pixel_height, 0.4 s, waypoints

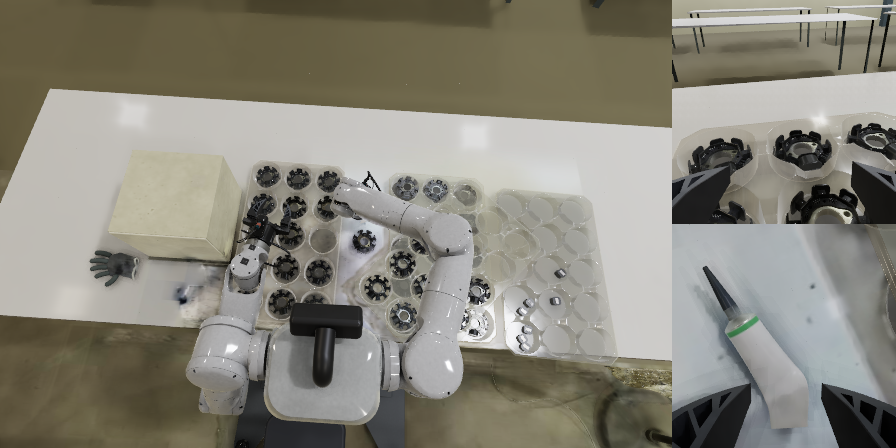R 115 1163 470, 28 94 18, 87 -17 -46, 42. L -178 1074 471, 23 28 93, 97 1 -24, 80. Camera 1201, 2 94 35, 100 -2 0

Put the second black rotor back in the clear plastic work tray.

R364215052500500500501 L276205127
